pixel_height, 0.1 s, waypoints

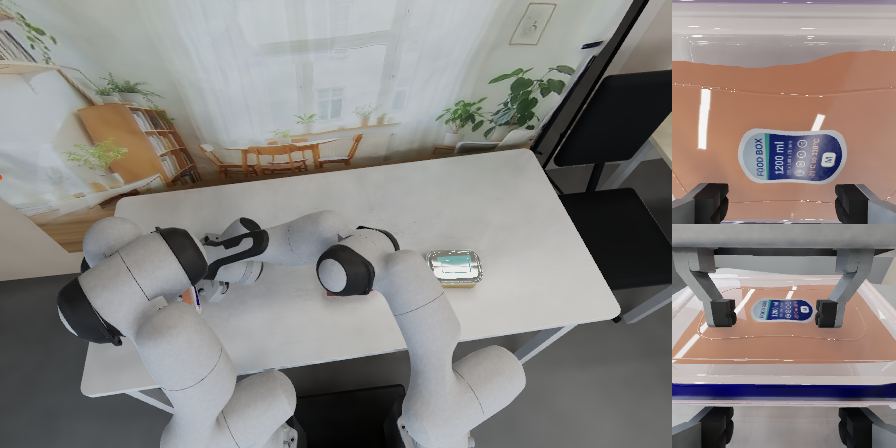R -442 1122 536, -67 70 -26, -38 -1 93, 59. L -501 1096 504, 39 91 16, -38 0 92, 60. Camera 1182, -2 83 55, 100 2 0

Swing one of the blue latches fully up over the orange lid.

R201282061500500498501 L178289075500500500499
